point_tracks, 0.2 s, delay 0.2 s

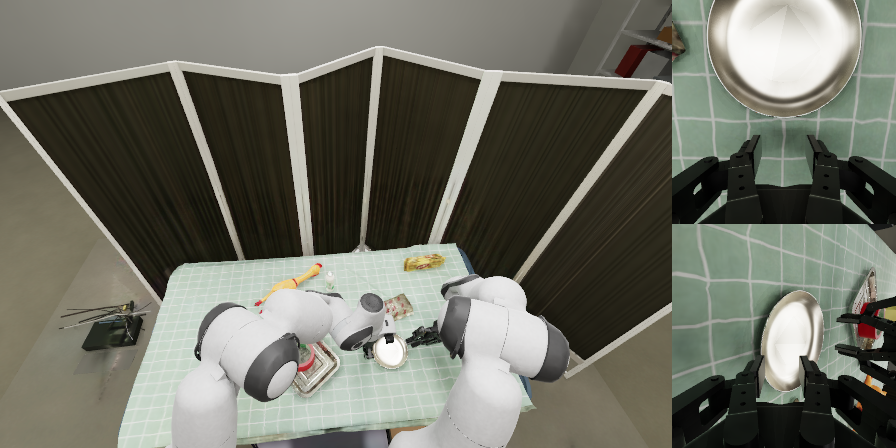R 284 436 1119, -74 52 42, -66 -48 -57, 32. L 110 456 1115, 2 70 72, 10 71 -70, 40. Camera 1161, 0 -70 -71
0: (442.0, 330.1, 1.068)
1: (416.6, 343.9, 1.133)
2: (409.3, 340.3, 1.104)
10: (367.7, 333.8, 1.029)
11: (367.2, 356.5, 1.094)
12: (364.5, 340.2, 1.135)

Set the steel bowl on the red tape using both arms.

0: (442.0, 331.8, 1.077)
1: (416.9, 345.4, 1.143)
2: (409.7, 341.9, 1.113)
10: (369.8, 335.6, 1.039)
11: (369.2, 358.1, 1.104)
12: (366.4, 341.8, 1.146)
